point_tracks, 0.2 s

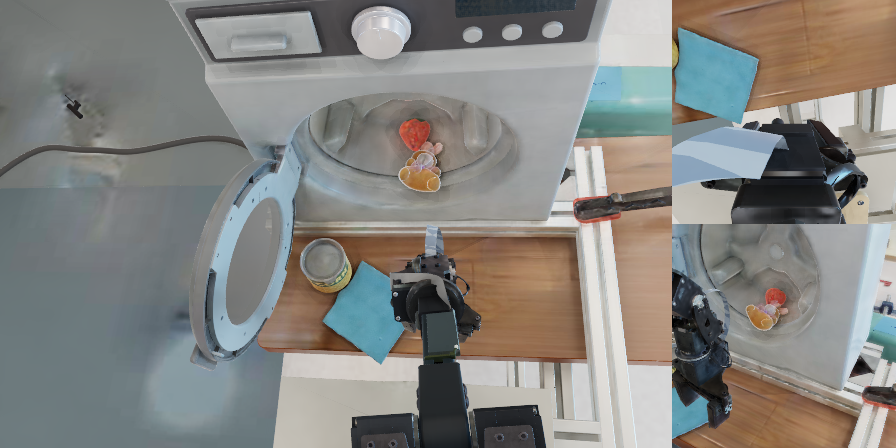R 119 121 710, 17 46 87, 95 16 -28, 46. Camera 814, -18 -40 -90
0: (432.8, 289.1, 0.606)
1: (408.8, 320.6, 0.719)
2: (464.3, 332.4, 0.701)

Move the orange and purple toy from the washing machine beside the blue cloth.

0: (415.9, 247.5, 0.600)
1: (400.6, 275.7, 0.718)
2: (456.2, 284.4, 0.698)
